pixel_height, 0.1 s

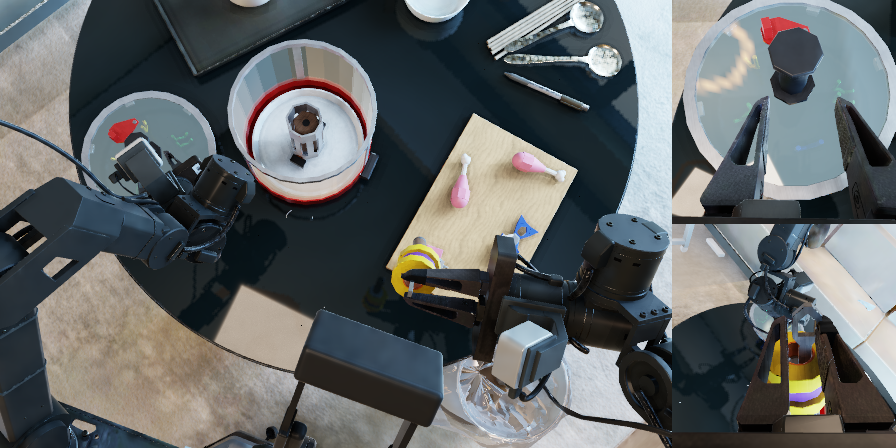R 78 590 37, -98 10 18, 10 -55 83, 16. L -258 851 224, -49 57 66, 80 -1 60, 40. Camera 960, 0 99 16, 100 0 0

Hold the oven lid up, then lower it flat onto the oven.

R417285370500500500484 L155166102499497500501
